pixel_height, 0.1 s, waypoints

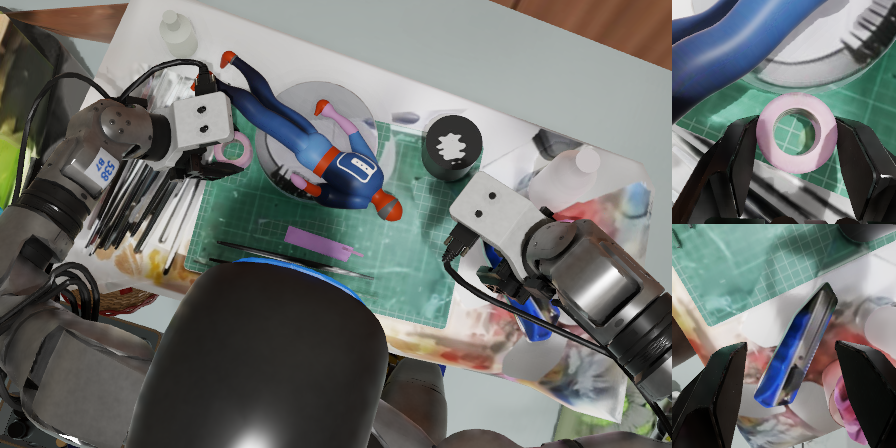R 164 825 110, -20 97 16, 61 0 79, 49. L -117 919 242, 66 74 8, 14 -2 -99, 42. Camera 942, 0 99 17, 100 0 0

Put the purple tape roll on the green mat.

R502253117500501500501 L225144044500501501488
